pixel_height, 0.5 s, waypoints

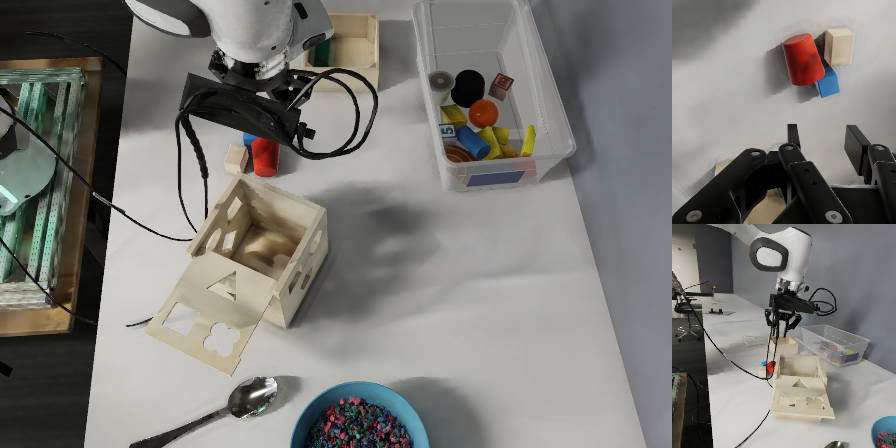R -99 706 562, -5 95 30, -96 -13 26, 40. Camera 884, 0 89 46, 100 0 0

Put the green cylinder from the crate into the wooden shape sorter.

R322034147483479522500
